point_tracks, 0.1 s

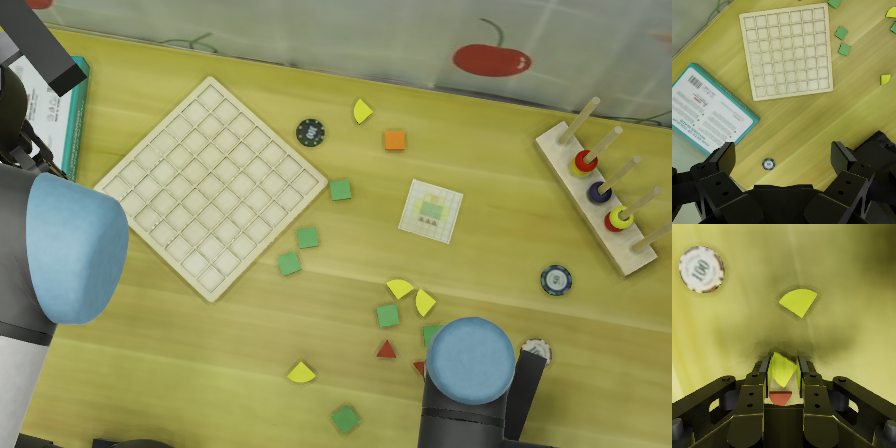R 140 192 970, 7 26 96, -39 90 -21, 22. L -270 -63 714, 2 23 97, 64 74 -19, 85. Camera 1012, 0 -23 -97
0: (458.2, 373.4, 0.855)
1: (457.2, 365.1, 0.975)
2: (444.8, 397.8, 0.965)
10: (-26.3, 103.0, 0.598)
11: (69.0, 196.5, 0.705)
12: (2.2, 111.8, 0.724)

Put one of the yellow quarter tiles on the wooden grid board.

0: (459.6, 372.2, 0.846)
1: (456.9, 367.8, 0.965)
2: (447.4, 393.0, 0.958)
10: (-26.5, 102.9, 0.598)
11: (68.8, 196.5, 0.705)
12: (2.0, 111.8, 0.724)
